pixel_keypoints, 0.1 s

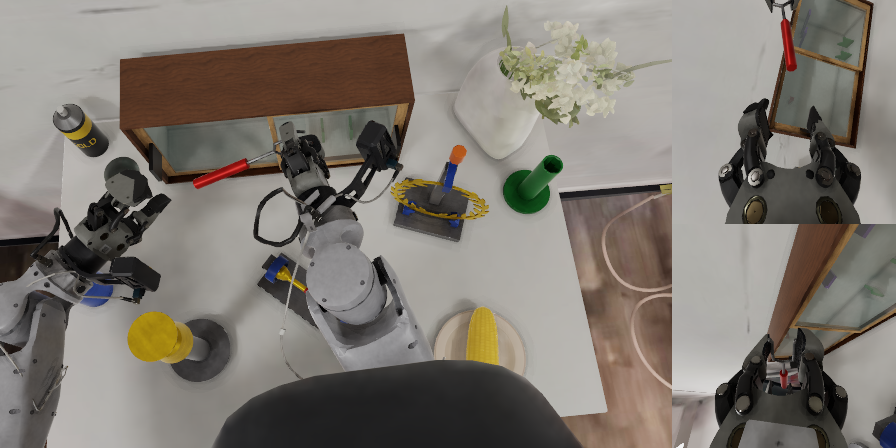R -60 -124 782, -31 -82 49, 33 39 86, 35. L -269 -48 815, 67 -72 16, 24 42 88, 51. Camera 975, 0 -28 -96

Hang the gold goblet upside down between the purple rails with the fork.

R474472506446366524452377486 L256541500328467498305435503
